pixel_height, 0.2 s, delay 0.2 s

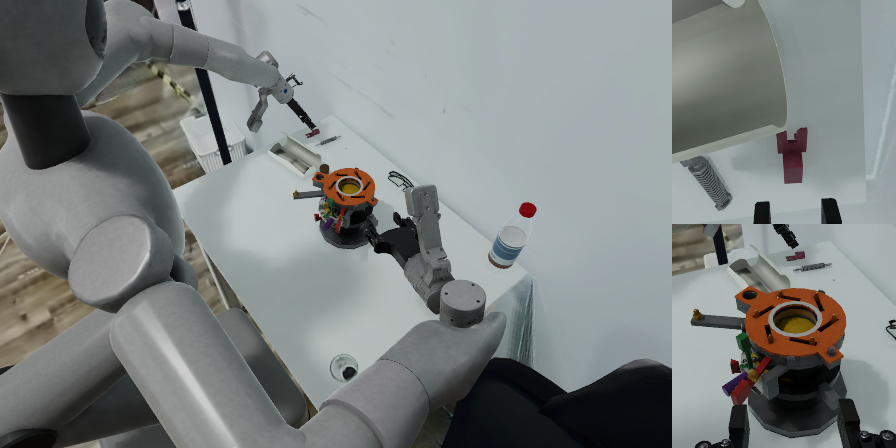R 94 607 488, -32 31 89, 94 0 34, 49. L -83 823 1077, 45 86 23, -45 0 89, 27. Camera 878, 0 78 63, 100 0 0

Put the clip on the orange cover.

R385224271500500500501 L311128030500499501496
